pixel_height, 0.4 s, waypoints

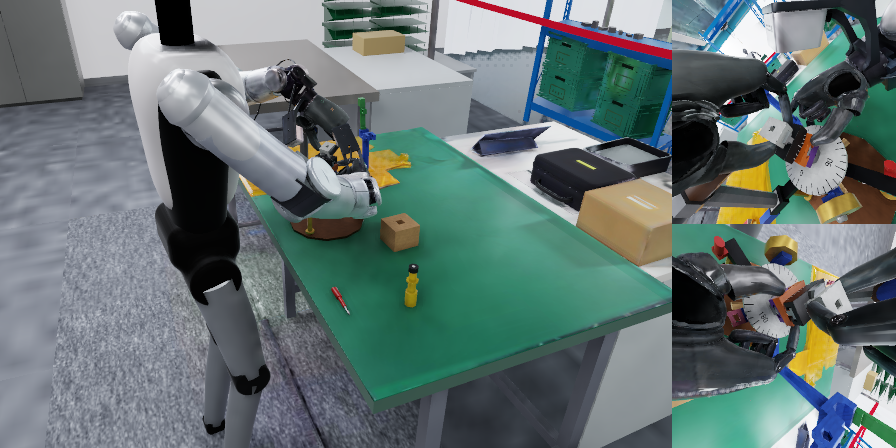R -6 602 1315, -76 31 57, 60 0 80, 40, tips 74 130 70, 41 141 146, 26 99 68, 2 107 72, -20 113 68. L -27 553 1322, 5 99 11, -81 -2 58, 29, tips 50 -125 89, 6 -131 147, -8 -97 68, -29 -99 69, -49 -97 67. Camera 768, 0 51 86, 100 0 0

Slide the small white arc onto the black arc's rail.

R333168166500500500460t500500500m500500500r500500500 L326149215502500499471t500500500i500500500l500500500
